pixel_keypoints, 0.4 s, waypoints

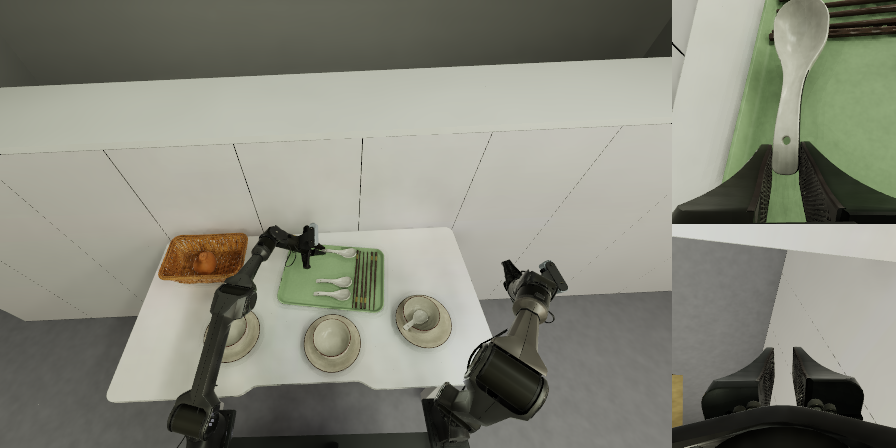R 503 190 838, 33 25 91, -28 -90 35, 14. L -53 102 1142, 73 27 63, 3 91 -42, 15. Camera 987, -3 -65 -76

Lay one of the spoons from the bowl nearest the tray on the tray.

R690597498681608501676594497 L460531512485546512485539506
